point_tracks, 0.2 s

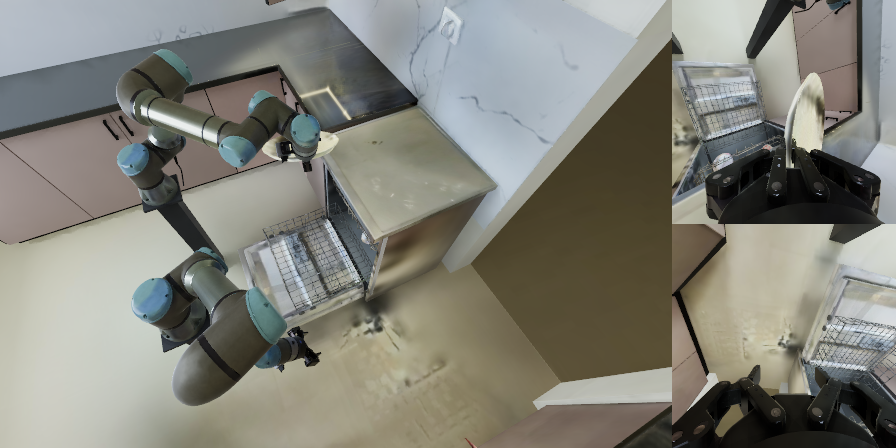R -90 463 1155, 39 25 89, -56 -70 44, 87. L -111 -235 1064, -11 1 99, -18 -98 -1, 10. Camera 1681, 0 -54 -84
0: (296.8, 347.6, 1.049)
1: (320.0, 356.3, 1.131)
2: (305.4, 332.0, 1.179)
10: (305.1, 149.1, 0.944)
11: (304.0, 153.8, 1.063)
12: (305.5, 162.1, 1.064)

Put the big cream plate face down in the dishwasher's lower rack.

0: (296.8, 347.5, 1.049)
1: (320.1, 356.3, 1.131)
2: (305.4, 331.9, 1.179)
10: (299.6, 146.5, 0.966)
11: (296.5, 158.8, 1.083)
12: (298.7, 163.6, 1.081)
